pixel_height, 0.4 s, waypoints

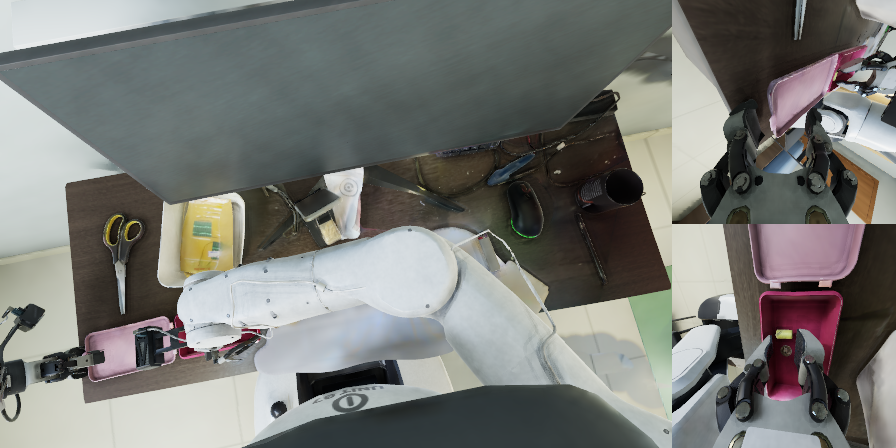R -252 875 -57, -29 93 -24, -23 17 96, 30. L -470 868 -95, 69 70 17, 68 -71 17, 60. Camera 902, 0 98 19, 100 0 0

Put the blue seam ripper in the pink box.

R268338114493452517501 L093359034500500500499
